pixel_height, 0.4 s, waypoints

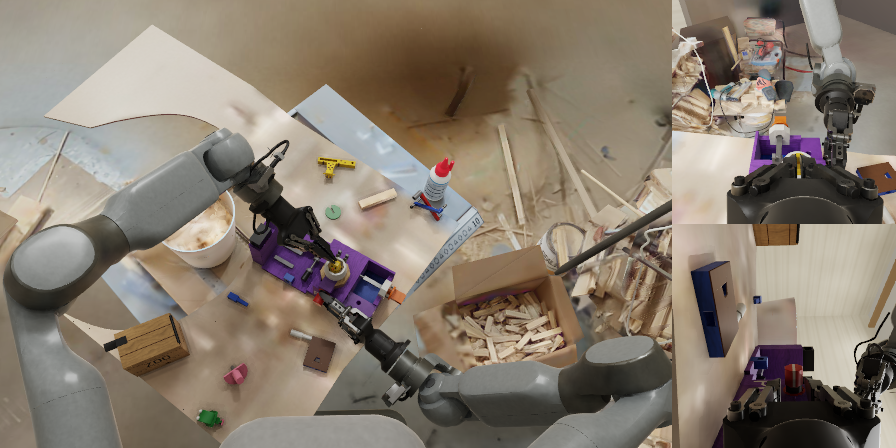R -15 1055 348, -76 -2 65, 1 -100 -1, 29. L 1 979 404, 69 60 -42, -52 0 -85, 7. Camera 1113, 1 90 44, 100 -1 0

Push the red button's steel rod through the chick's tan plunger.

R326300061500500500499 L332258140500500500499
